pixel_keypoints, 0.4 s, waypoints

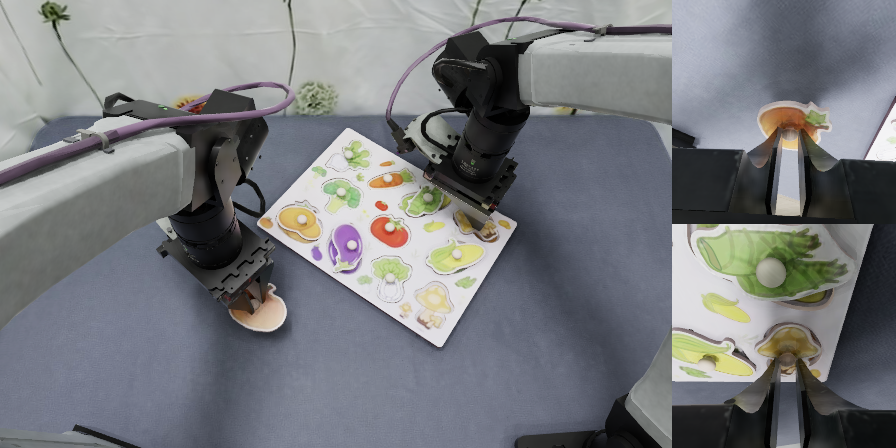R 197 -10 658, -5 50 86, 60 -68 43, 12. L -101 87 552, -4 50 86, 66 -64 40, 13. Camera 584, 4 -50 -86

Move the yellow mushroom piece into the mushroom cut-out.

R676396436639487451649475442 L399542500420602495407620505
